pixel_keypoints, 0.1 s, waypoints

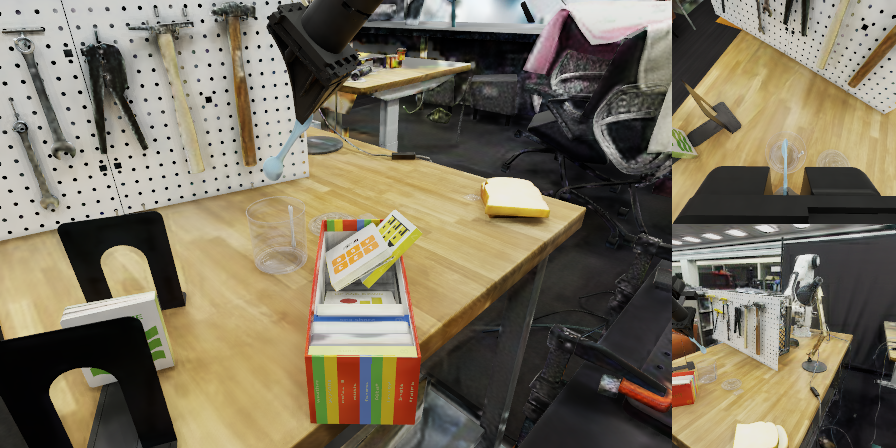R -39 -139 538, -60 48 65, 44 -47 76, 2. Camera 383, -3 -88 -48

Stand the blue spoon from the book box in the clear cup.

R529248517470358517477353511
